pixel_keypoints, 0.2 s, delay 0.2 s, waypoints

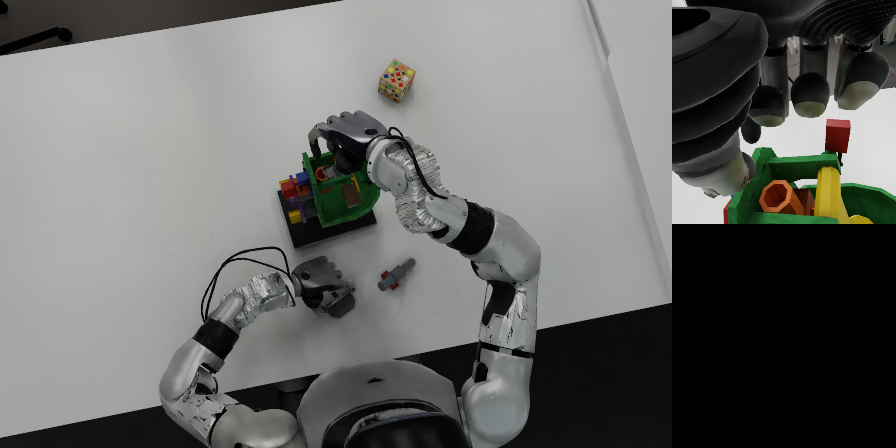R -21 -90 633, -44 41 80, 45 87 -20, 16, tips -7 -84 130, -9 -113 131, 2 -77 89, 16 -82 84, 33 -86 75. L -3 144 838, 29 60 75, 80 -58 15, 57, tips -10 63 137, -11 134 133, 3 80 84, 18 83 80, 32 84 73. Camera 864, 0 -24 -97

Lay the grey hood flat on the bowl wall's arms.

R526332502479391502491426500t500499499i500500500r500500500 L478562499511596499486625502t500500500r500500500
